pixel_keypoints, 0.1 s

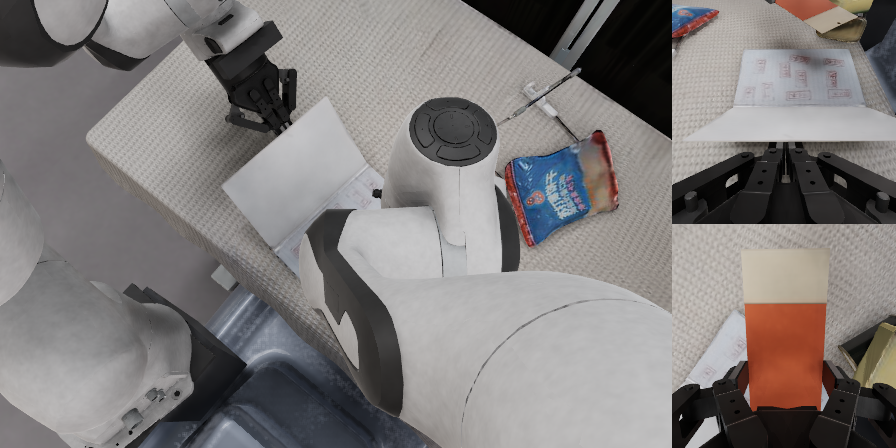R 92 24 748, 0 30 95, -13 95 -30, 64. L -74 -136 829, 49 71 50, -71 66 -23, 1. Camera 828, 0 -33 -94

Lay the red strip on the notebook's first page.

R548456553535484535545527551 L405264500447371501456360499
